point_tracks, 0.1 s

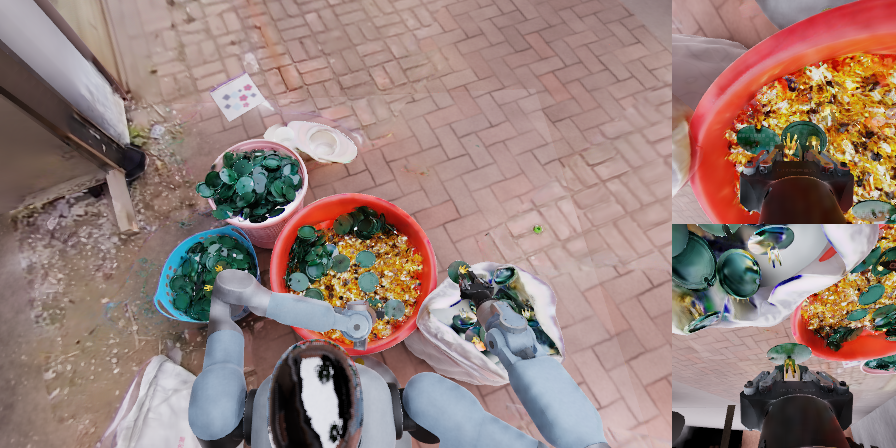R 383 145 1139, -7 -42 91, -100 8 -4, 21. L 148 299 1344, 32 6 95, -95 -6 32, 24. Camera 1774, -1 -40 -92
0: (479.7, 295.8, 1.030)
1: (470.0, 271.7, 1.140)
2: (456.6, 272.8, 1.138)
10: (369.7, 313.7, 1.231)
11: (371.6, 307.4, 1.351)
12: (383.6, 309.0, 1.337)

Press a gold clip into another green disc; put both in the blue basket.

0: (507.8, 299.4, 1.021)
1: (490.2, 275.1, 1.130)
2: (483.7, 276.1, 1.129)
10: (369.8, 313.2, 1.233)
11: (374.8, 307.6, 1.350)
12: (380.3, 308.3, 1.343)
